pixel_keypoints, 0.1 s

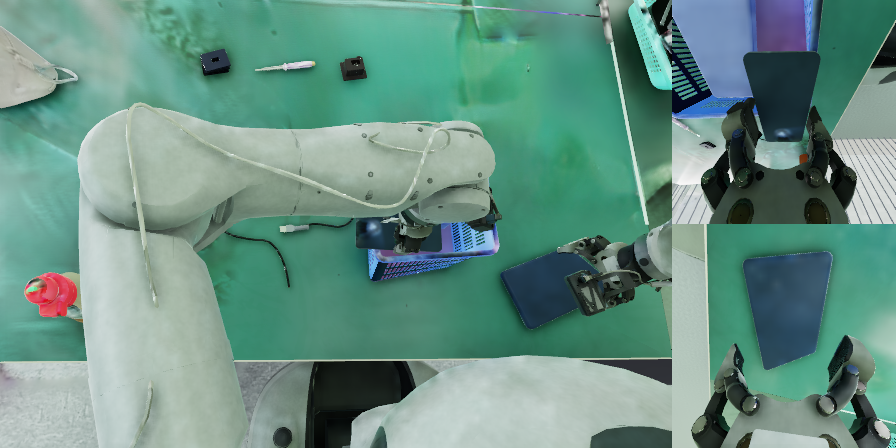R 452 103 835, -33 34 88, -37 -90 21, 119. L 107 9 737, -9 26 96, -2 96 -27, 66. Camera 853, 10 -26 -96

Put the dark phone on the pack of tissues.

R796556500757635499719529501 L602424526580481530579444514
